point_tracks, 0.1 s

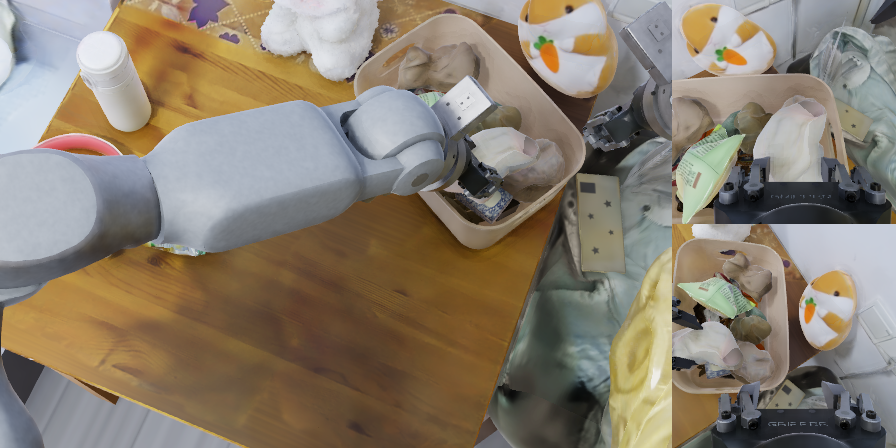R 309 -125 969, -2 -8 100, 80 -59 -3, 64. L 186 -75 1076, 46 0 89, 55 78 -29, 49. Camera 1156, 0 -35 -94
0: (653.6, 105.8, 0.849)
1: (581.9, 134.3, 0.970)
2: (642.8, 89.5, 0.967)
10: (452.8, 156.9, 0.969)
11: (502.8, 185.0, 1.066)
12: (469.1, 142.5, 1.086)

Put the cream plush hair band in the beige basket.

0: (653.6, 105.9, 0.849)
1: (581.7, 134.5, 0.970)
2: (643.0, 89.4, 0.967)
10: (459.0, 158.3, 0.978)
11: (497.6, 171.4, 1.081)
12: (484.3, 155.6, 1.089)
